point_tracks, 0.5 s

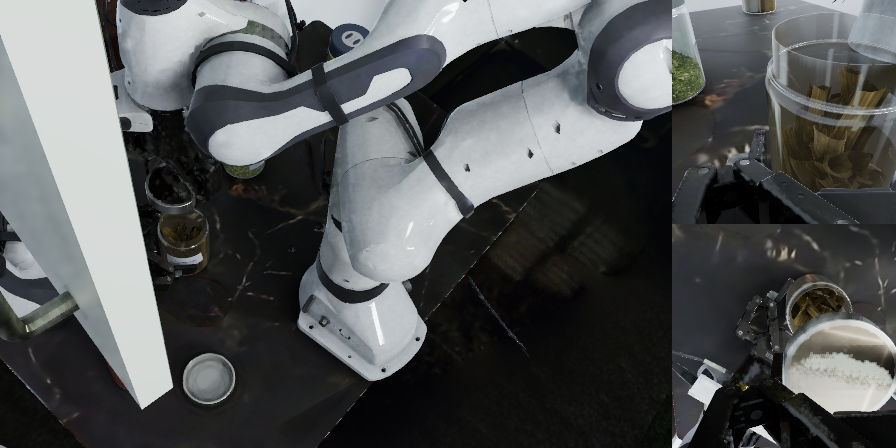R -225 -53 921, -15 50 85, 83 53 -17, 77. L -239 34 1078, 86 -3 51, 30 84 -45, 88. Camera 1004, 15 -50 -85
0: (170.4, 133.2, 0.819)
1: (149.0, 168.1, 0.929)
2: (203.5, 204.4, 0.913)
10: (115.6, 248.4, 1.017)
11: (197.4, 273.1, 1.054)
12: (184.2, 217.2, 1.102)

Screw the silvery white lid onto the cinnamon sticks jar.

0: (157.8, 145.1, 0.838)
1: (149.2, 185.1, 0.945)
2: (180.4, 206.0, 0.935)
10: (96.1, 246.5, 1.005)
11: (176.6, 258.9, 1.054)
12: (169.4, 227.2, 1.081)
